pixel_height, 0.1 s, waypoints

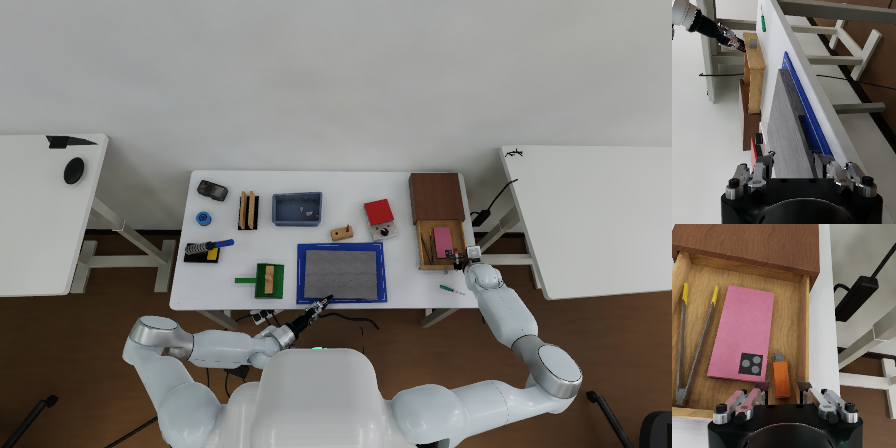R 498 1342 454, 10 85 51, 98 -17 8, 30. L -4 1330 288, 70 28 66, -21 96 -18, 41. Camera 1375, 1 91 40, 100 -2 0

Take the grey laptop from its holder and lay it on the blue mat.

R458259022499500500500 L327303034496499502501
